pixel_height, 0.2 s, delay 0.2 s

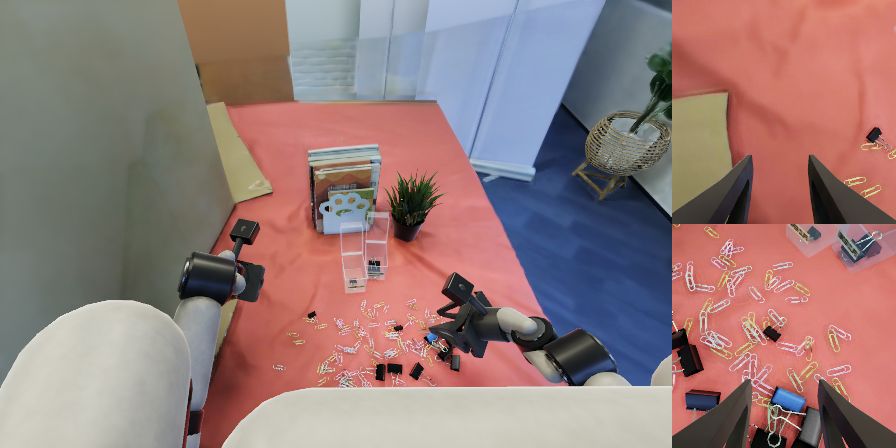R 204 607 323, -61 69 40, 53 -3 85, 41. L -173 569 394, 14 84 53, 97 -1 -26, 35. Base. Camera 693, 0 71 70, 100 0 0

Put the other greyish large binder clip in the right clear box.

R458340076500480500501 L252281124500500500499 B500500500
